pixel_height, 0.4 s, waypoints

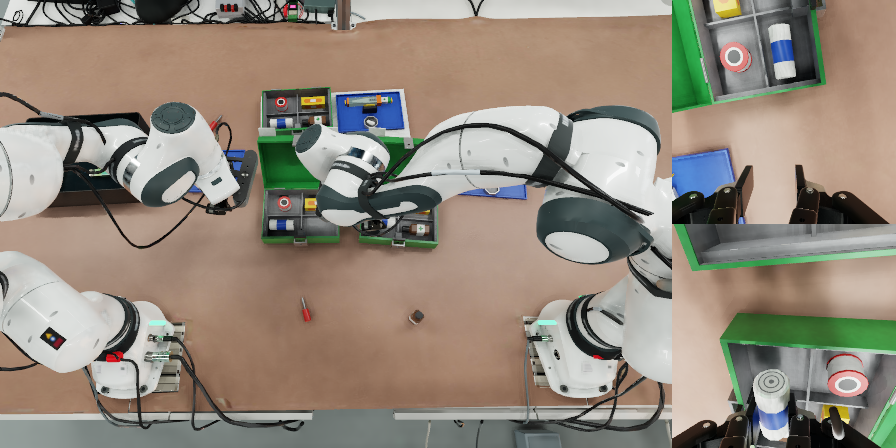R 108 968 365, 48 86 -16, 9 14 99, 27. L -274 902 395, 0 100 1, -16 1 -99, 39. Camera 1034, -1 94 35, 100 1 0

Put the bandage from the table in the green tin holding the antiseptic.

R379224046501500502473 L229201133500500500501
